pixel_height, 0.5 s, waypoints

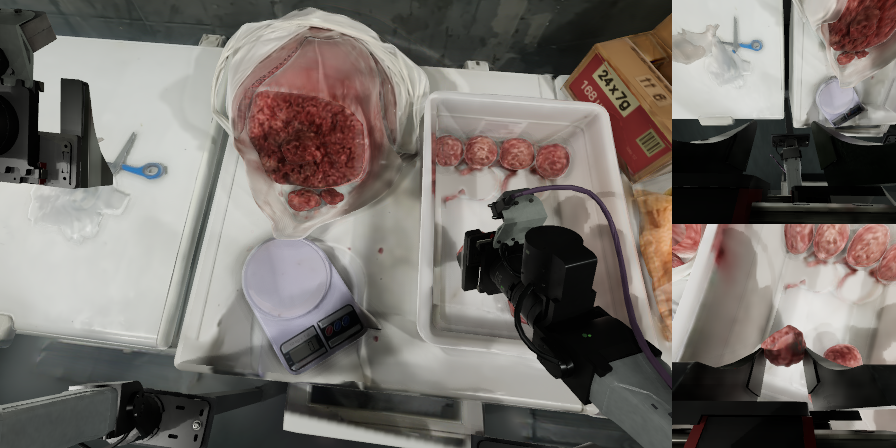R 235 608 191, -14 63 77, 98 0 18, 54. L -305 381 220, 8 88 46, 99 -2 -14, 87. Camera 691, 0 93 37, 100 0 0

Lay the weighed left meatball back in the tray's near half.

R475252063499502501495 L066169310
